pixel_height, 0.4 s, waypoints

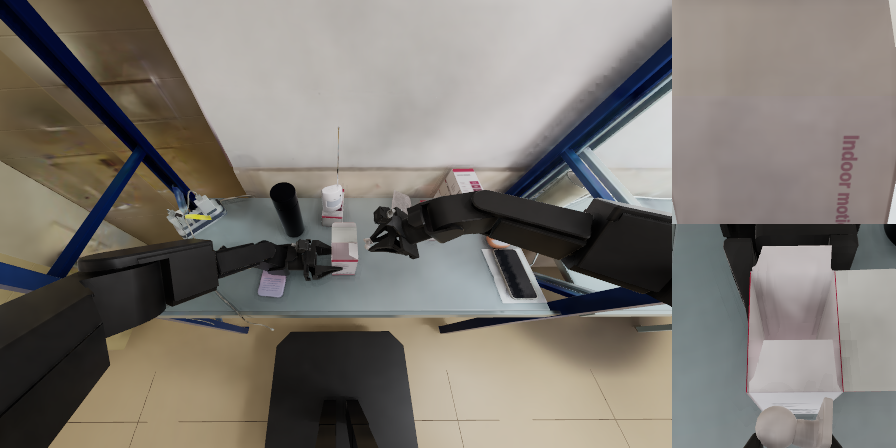R 90 460 216, -70 71 0, -1 0 100, 20. L 9 564 218, 100 1 1, 1 0 -100, 47. Base. Camera 627, 0 86 51, 100 0 0

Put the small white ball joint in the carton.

R372245162501501495495 L338261061500500501498 B500500500
